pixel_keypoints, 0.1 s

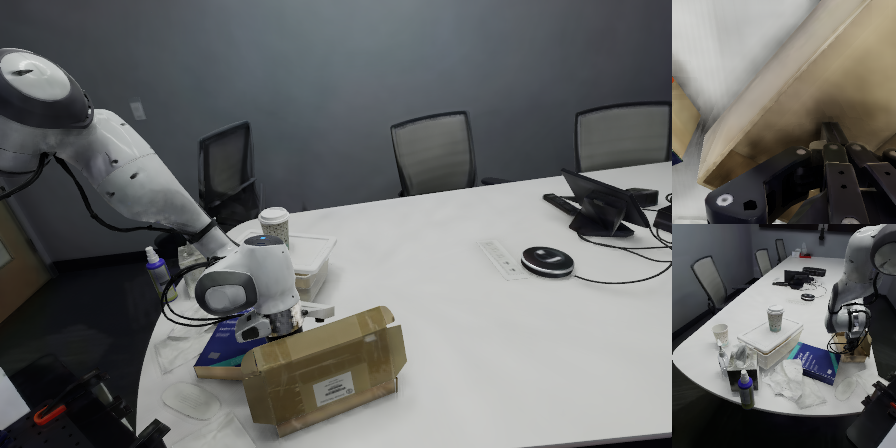R -76 359 699, 17 96 23, 83 -1 -56, 0. Camera 644, -11 -88 -46

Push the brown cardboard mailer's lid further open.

R454700464461767484468772485
